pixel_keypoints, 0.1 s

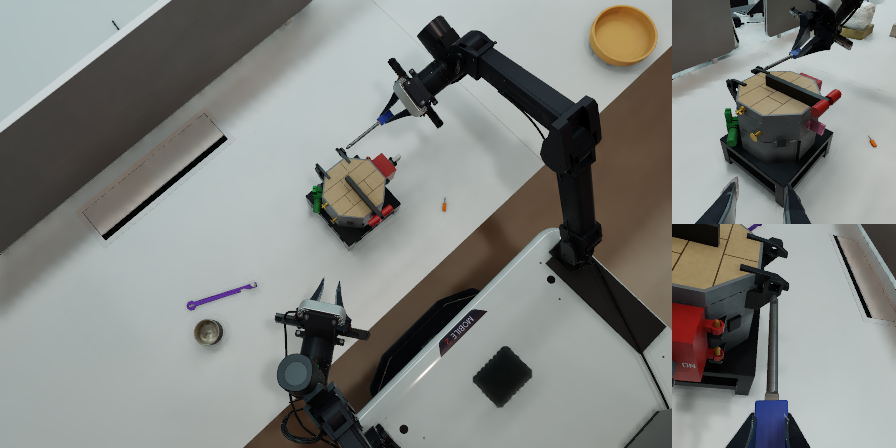R 109 -228 1113, -74 55 39, -62 -78 -9, 18. L -10 116 973, 19 -89 40, 98 19 -5, 28. Camera 1200, -2 -22 -98

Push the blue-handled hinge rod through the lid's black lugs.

R596287499553349498547335499 L481690500508597500481590500
